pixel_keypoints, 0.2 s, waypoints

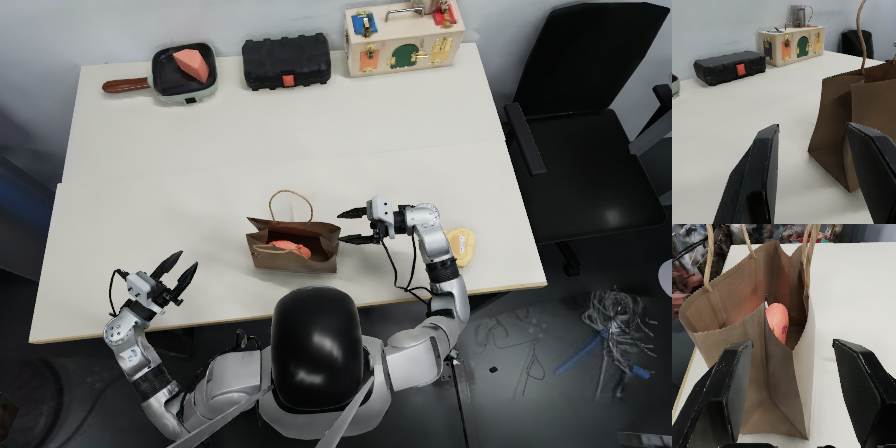R 15 7 885, -98 9 16, -2 -92 40, 44. L -303 75 841, 59 -75 30, 81 54 -24, 36. Camera 976, -1 -38 -93

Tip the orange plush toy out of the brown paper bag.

R560500519505531516505486519 L308627500362568499340543501
